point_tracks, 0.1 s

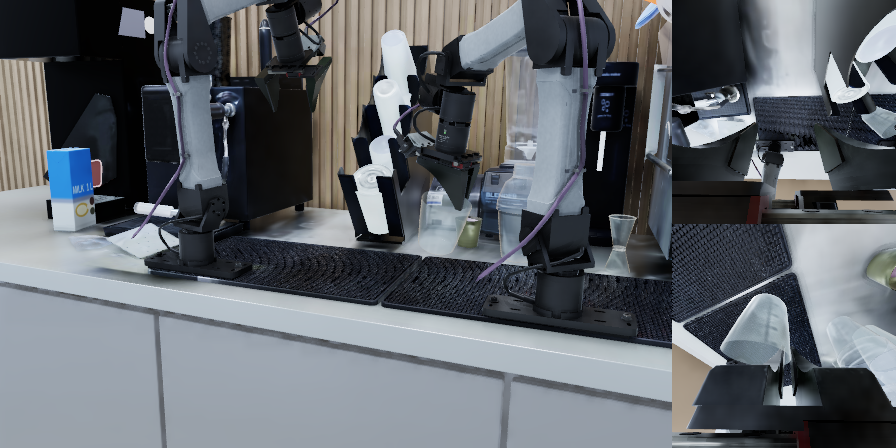R 225 -41 1055, -9 93 36, 70 -20 69, 8. L -90 -255 1220, 18 77 61, 91 10 -40, 87. Camera 306, 0 -98 -21
0: (469.7, 137.5, 1.011)
1: (453.8, 202.8, 1.045)
2: (462.2, 200.2, 1.064)
10: (280.4, 50.6, 1.146)
11: (316.4, 104.9, 1.199)
12: (272.0, 103.9, 1.241)

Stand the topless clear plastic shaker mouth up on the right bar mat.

0: (482.3, 135.6, 1.020)
1: (476.8, 203.1, 1.031)
2: (482.1, 202.1, 1.046)
10: (280.3, 50.6, 1.146)
11: (316.4, 104.9, 1.199)
12: (271.9, 103.9, 1.241)
